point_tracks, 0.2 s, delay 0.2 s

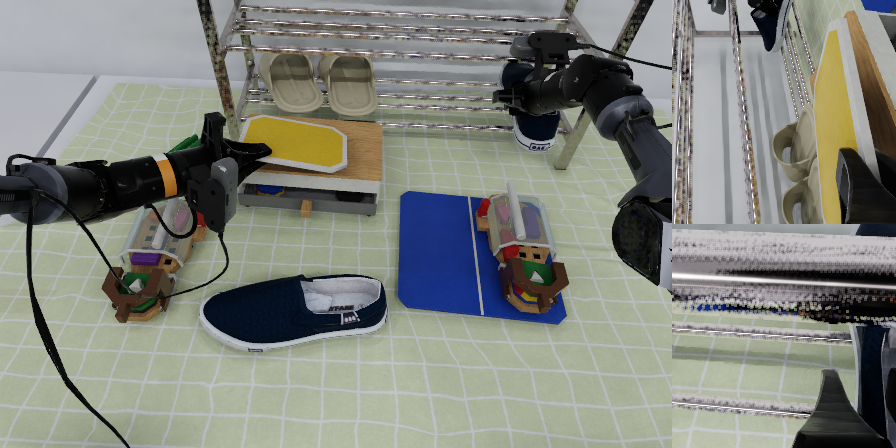R 329 -220 785, -6 -12 99, 100 0 6, 28. L -106 -98 615, 76 -30 58, -19 75 63, 6. Camera 579, 2 -64 -77
0: (554.9, 90.1, 0.666)
1: (505.1, 102.1, 0.784)
2: (530.9, 102.4, 0.787)
10: (178.9, 174.4, 0.545)
11: (260.3, 162.3, 0.623)
12: (261.7, 146.9, 0.607)

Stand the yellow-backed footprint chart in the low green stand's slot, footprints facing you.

0: (554.7, 89.4, 0.666)
1: (504.4, 101.2, 0.783)
2: (531.4, 101.6, 0.786)
10: (108.5, 147.7, 0.477)
11: (199.7, 129.0, 0.565)
12: (196.6, 113.6, 0.555)
